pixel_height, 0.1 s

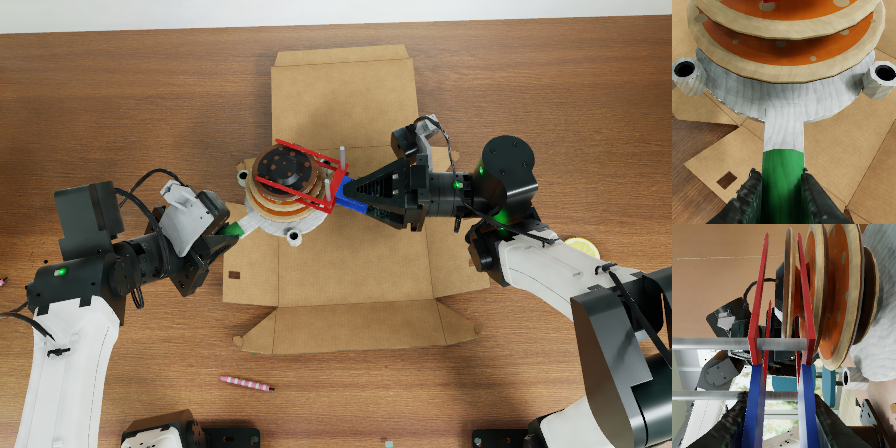R 2 645 292, -100 1 3, 1 100 0, 25. L -172 698 259, 62 62 48, 63 -2 -78, 20. Camera 867, -3 93 36, 100 3 0

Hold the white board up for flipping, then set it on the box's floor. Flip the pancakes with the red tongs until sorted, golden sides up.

R355194223500500500497 L226235170499500500480
